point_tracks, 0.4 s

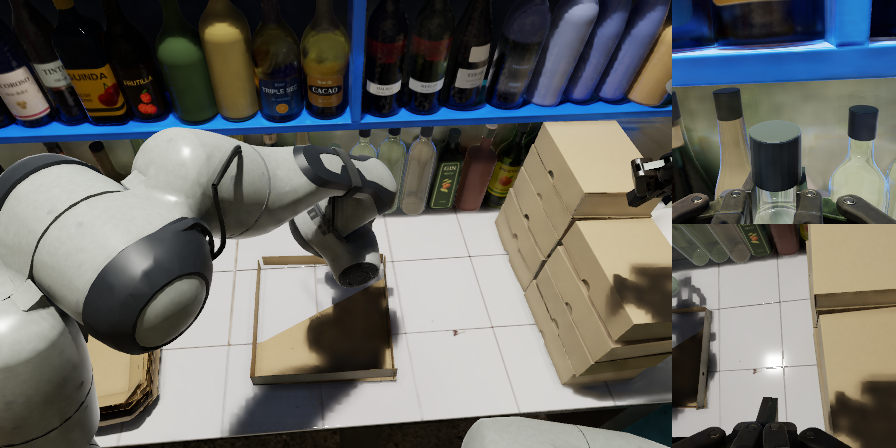R 432 -38 656, -14 37 92, 99 7 12, 0. L -6 -138 1008, -11 -63 76, 99 -6 9, 27. Camera 962, 0 -64 -77
0: (711.4, 154.8, 0.546)
1: (630.5, 196.7, 0.655)
2: (643.2, 197.9, 0.657)
10: (339.5, 193.1, 0.916)
11: (343.8, 160.9, 1.010)
12: (322.6, 161.9, 1.006)

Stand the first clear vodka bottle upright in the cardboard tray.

0: (711.6, 154.9, 0.546)
1: (630.5, 196.8, 0.655)
2: (643.4, 197.9, 0.657)
10: (310.0, 191.7, 0.849)
11: (311.3, 157.1, 0.941)
12: (301.4, 157.8, 0.939)
